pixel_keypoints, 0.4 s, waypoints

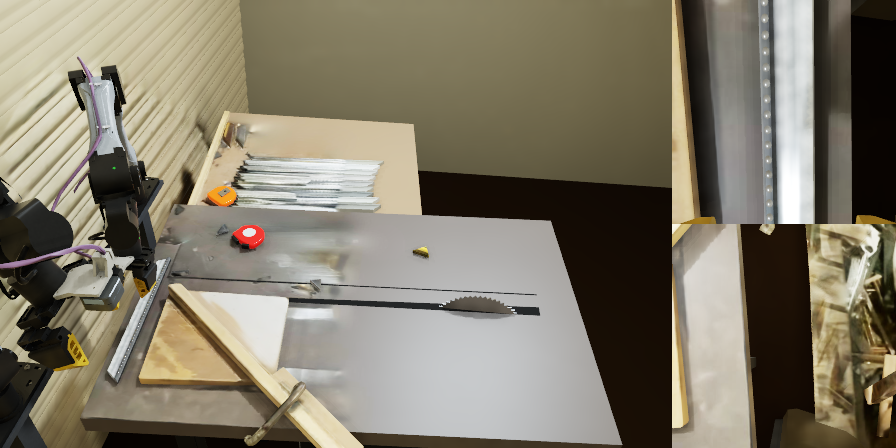R -333 148 843, 48 71 51, -12 64 -76, 93. L -408 135 1208, -3 92 39, -100 -6 7, 38. Camera 958, 0 -77 -64

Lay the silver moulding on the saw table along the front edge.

R199573500 L286495485278577486309580485
